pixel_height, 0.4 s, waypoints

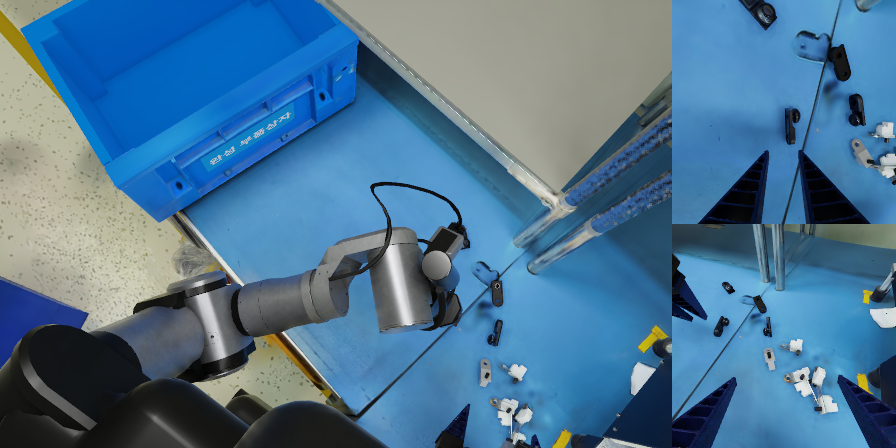R 247 907 -70, 36 56 75, 91 -2 -41, 103. L 160 954 115, 33 94 4, 81 -27 -51, 31. Camera 1012, 0 97 26, 100 0 0

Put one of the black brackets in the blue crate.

L436307055498500500499
